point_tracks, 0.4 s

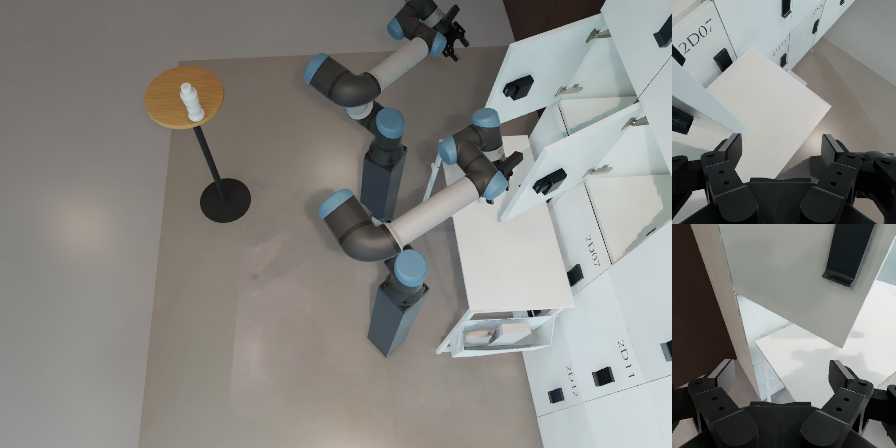R 485 -661 1936, 70 63 33, -50 77 -40, 83. L 523 -97 1626, 32 73 60, -74 59 -33, 70. Camera 1838, 0 -45 -89
0: (442.5, 28.4, 1.896)
1: (467.5, 43.7, 1.957)
2: (456.9, 60.6, 1.916)
10: (493.1, 164.2, 1.554)
11: (489.1, 202.2, 1.612)
12: (506.9, 186.2, 1.641)

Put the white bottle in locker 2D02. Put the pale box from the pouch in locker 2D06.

0: (435.3, 26.6, 1.903)
1: (459.6, 39.5, 1.971)
2: (452.1, 57.3, 1.927)
10: (494.9, 172.9, 1.533)
11: (488.5, 209.6, 1.599)
12: (505.4, 192.5, 1.630)
